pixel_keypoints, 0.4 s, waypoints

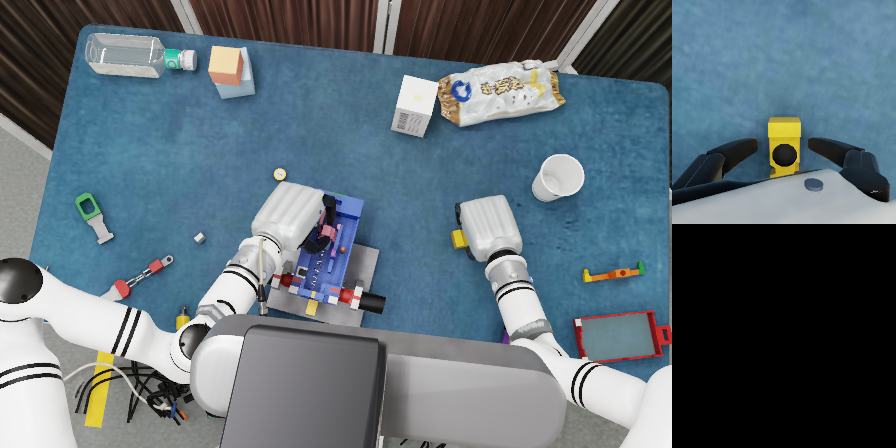R 226 20 1081, -17 25 95, -22 -95 21, 40, tips -10 69 130, -9 131 136, -15 88 81, -33 87 76, -52 92 73. L -11 13 974, 50 32 80, 25 -94 22, 15, tips -7 79 135, -5 118 142, 6 89 89, 23 90 84, 42 97 82. Camera 1105, 0 -21 -98

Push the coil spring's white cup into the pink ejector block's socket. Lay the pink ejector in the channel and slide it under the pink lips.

R656490500632544500622490501t500500500i500500500r500500500 L451467503495496502490522503t500500500i500499500
